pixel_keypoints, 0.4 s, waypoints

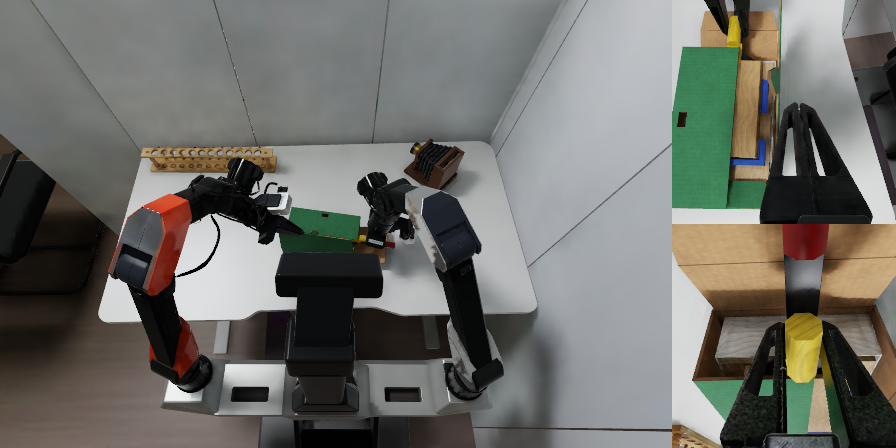R 92 44 1029, -19 44 88, -17 87 -47, 17. L -87 20 875, 82 37 44, -14 87 -47, 0. Camera 986, -1 -48 -88

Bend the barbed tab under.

R546495500534519496532528504 L426485503470519504472508504
